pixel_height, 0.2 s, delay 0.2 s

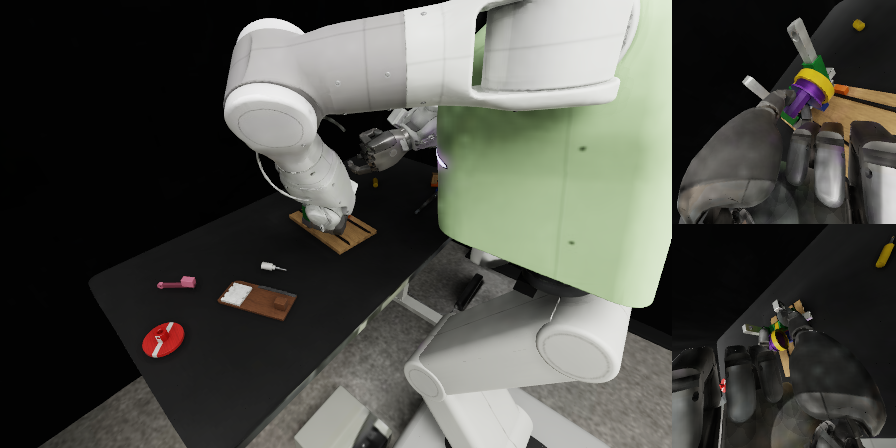R 54 352 820, -70 32 64, 65 -8 75, 29, tips -46 -77 197, -44 -114 198, -24 -79 96, -4 -83 91, 16 -88 80. L -29 458 755, 9 9 99, 17 98 -10, 18, tips -42 81 194, -42 107 195, -25 76 99, -5 79 94, 14 82 85. Camera 564, 0 57 82, 100 0 0

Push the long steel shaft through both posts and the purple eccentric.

R355159212500500500501t500499500i500500500 L328202107500500500482t500499500i500501500r500500500
